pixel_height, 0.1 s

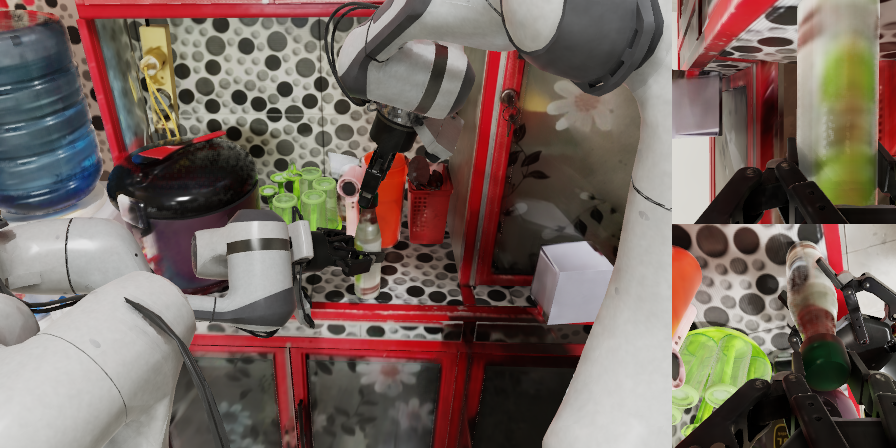R 48 487 857, -30 95 10, -32 0 -95, 35. L 57 610 862, 86 29 42, -44 1 90, 52. Camera 709, -1 54 84, 100 2 0

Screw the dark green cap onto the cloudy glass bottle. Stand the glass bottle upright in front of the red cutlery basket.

R368199214500515499465 L373251097500500500460
